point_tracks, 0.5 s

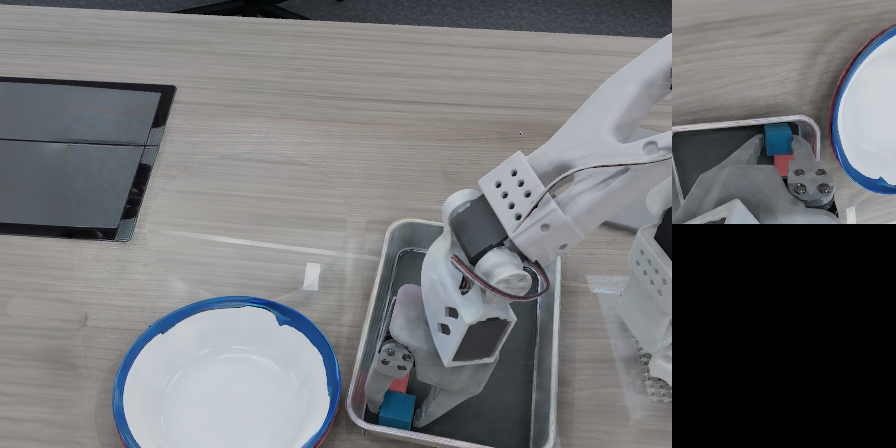R 36 118 546, -21 73 65, -95 -31 3, 20. Camera 490, 0 -71 -71
0: (446.7, 278.6, 0.468)
1: (421.0, 414.2, 0.545)
2: (362.2, 394.8, 0.547)

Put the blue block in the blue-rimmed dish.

0: (442.7, 250.7, 0.452)
1: (408.7, 388.6, 0.531)
2: (378.5, 379.3, 0.532)
